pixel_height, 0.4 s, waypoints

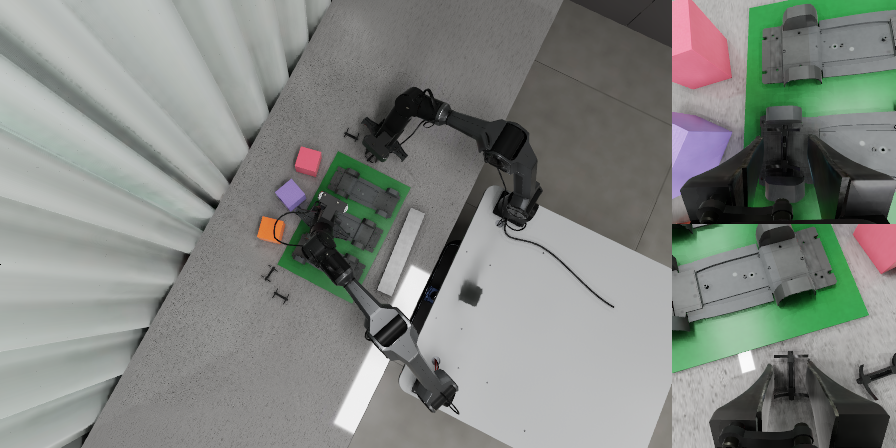R 117 1314 398, -37 86 -35, -73 -4 68, 29. L -20 1298 225, 7 85 53, 87 21 -45, 40. Camera 1327, 1 99 15, 100 -1 0

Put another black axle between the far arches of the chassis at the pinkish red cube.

R361163078512487516489 L314233083507455497500
